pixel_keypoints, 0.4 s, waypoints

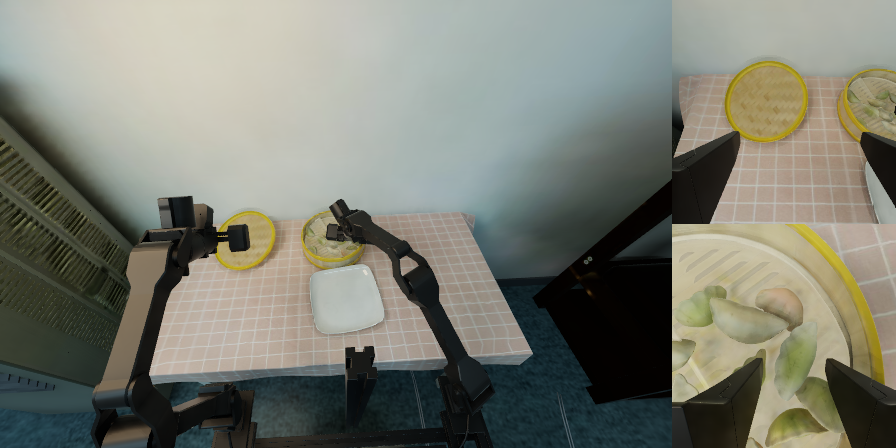R 64 53 1019, 7 20 98, 99 10 -10, 43. L -298 30 670, -2 -12 99, 100 -7 1, 85. Camera 855, -3 -67 -74

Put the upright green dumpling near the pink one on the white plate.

R517513517510520514523522515
